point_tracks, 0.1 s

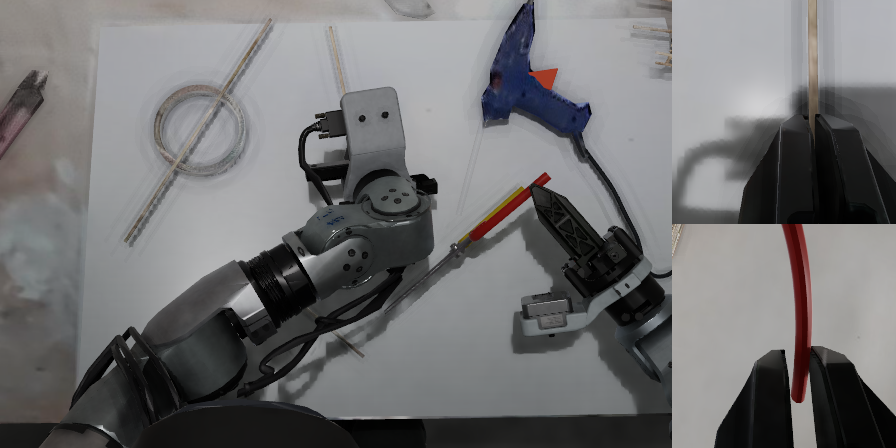R 178 -27 742, -64 -76 7, -18 6 -98, 6. L 21 -73 849, -16 -45 88, 98 -15 11, 2. Camera 846, 7 -13 -99
0: (633.7, 299.6, 0.734)
1: (540.5, 192.6, 0.755)
2: (542.2, 193.4, 0.729)
10: (383.3, 202.3, 0.743)
11: (368.4, 149.0, 0.850)
12: (346.8, 152.1, 0.848)

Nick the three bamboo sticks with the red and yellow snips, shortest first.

0: (633.9, 299.3, 0.734)
1: (540.9, 192.5, 0.752)
2: (542.2, 193.0, 0.732)
10: (359.7, 201.5, 0.720)
11: (367.1, 145.8, 0.826)
12: (346.4, 144.0, 0.825)
